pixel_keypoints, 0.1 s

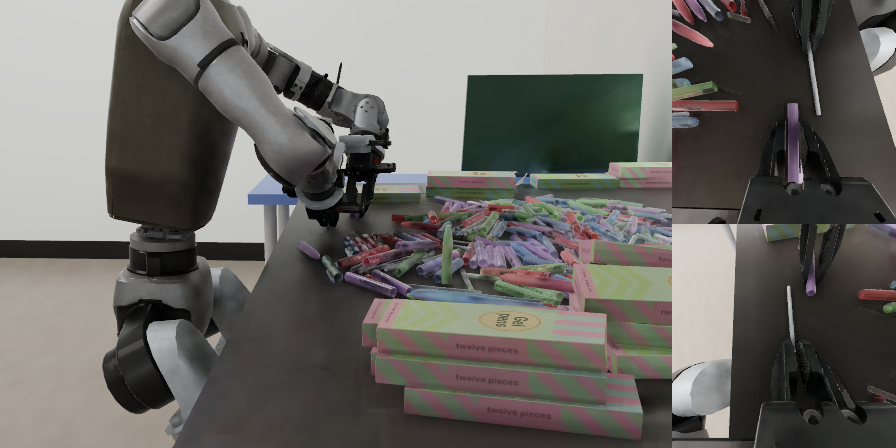R -11 -2 1163, 13 47 87, 98 5 -17, 5. L 31 -23 1245, -14 93 -34, -97 -5 26, 11. Camera 258, -1 -98 -22

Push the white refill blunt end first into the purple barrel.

R479432495486495494499496495 L529379502513478501525479503
